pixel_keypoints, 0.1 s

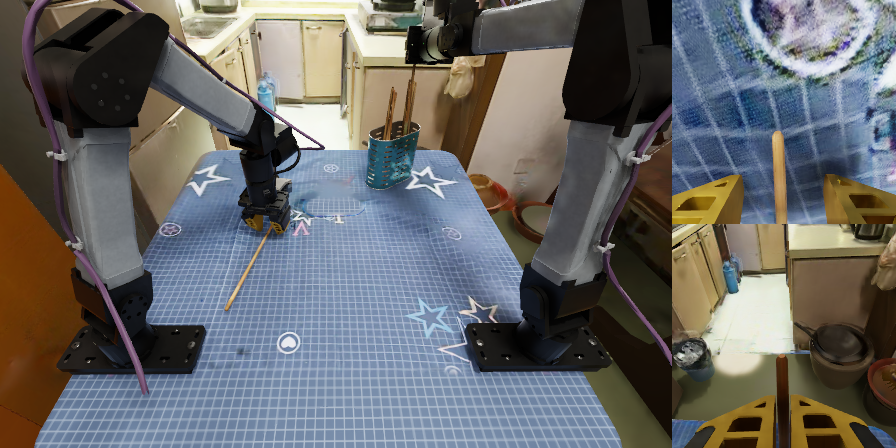R 187 -400 701, -8 -43 90, 100 -1 8, 3. L -151 7 700, 1 74 67, 98 14 -17, 37. Camera 478, 0 -76 -66

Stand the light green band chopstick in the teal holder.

R597256522577253513583253513 L428446514446514510426508509
